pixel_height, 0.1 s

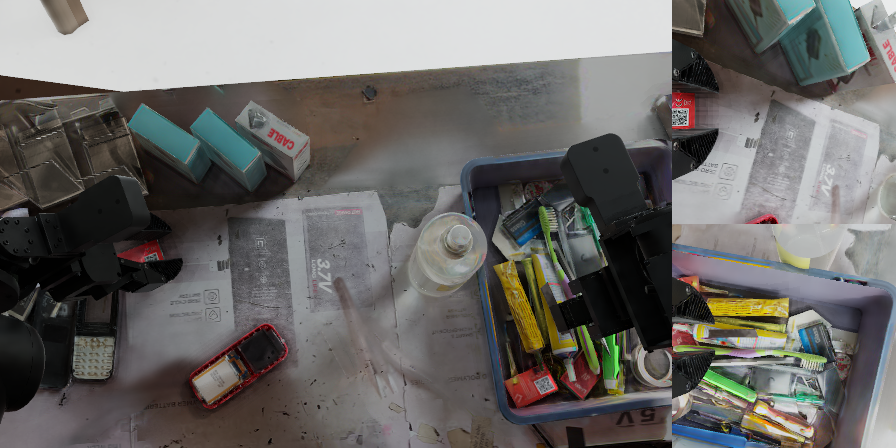R 250 811 78, 0 100 -1, 94 0 33, 23. L -196 884 154, 45 87 18, 37 0 -93, 32. Camera 916, 0 98 20, 100 0 0

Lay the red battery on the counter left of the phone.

R589306129501500501501 L176270036500494499489
